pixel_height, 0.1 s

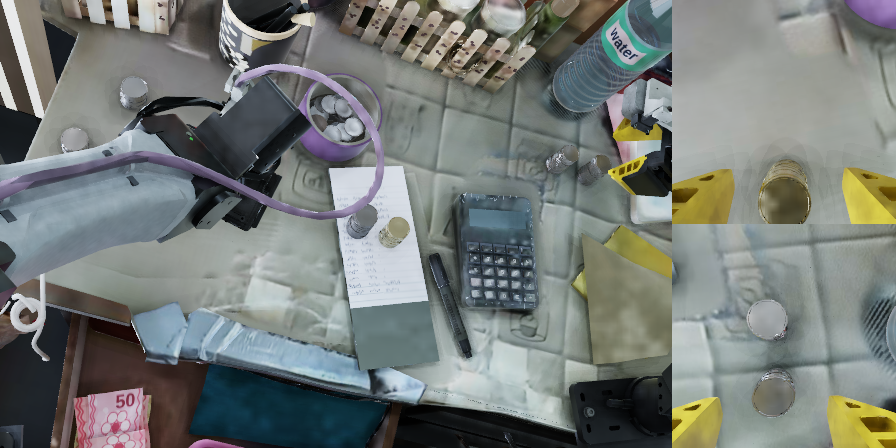R 559 648 360, -44 89 13, 28 0 96, 53. L 66 678 286, 19 89 42, 92 -1 -40, 56. Camera 722, 26 91 32, 96 -27 0

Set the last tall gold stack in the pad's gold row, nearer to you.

R621154074500500500501 L222182028498500502458
